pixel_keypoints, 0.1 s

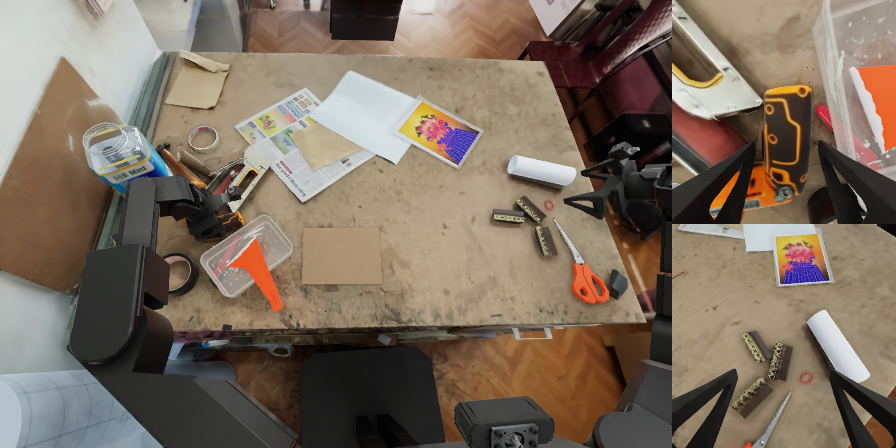R 572 -87 722, -52 -9 85, 65 -69 32, 99. L -303 -1 779, 12 33 94, 43 84 -35, 66. Base. Camera 765, 4 -39 -92

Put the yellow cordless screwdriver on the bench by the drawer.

R811444500 L356474507388524504377478507 B500500500
